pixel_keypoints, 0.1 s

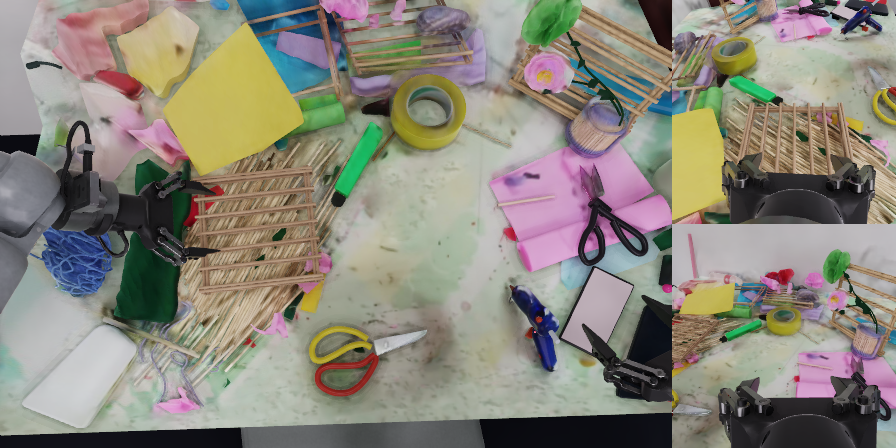R 356 114 736, -34 -57 75, 91 -39 12, 89. L -184 -3 875, 67 9 74, 11 97 -21, 89. Camera 960, -1 -27 -96

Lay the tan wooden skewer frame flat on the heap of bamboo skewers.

L304483494380551494375442495
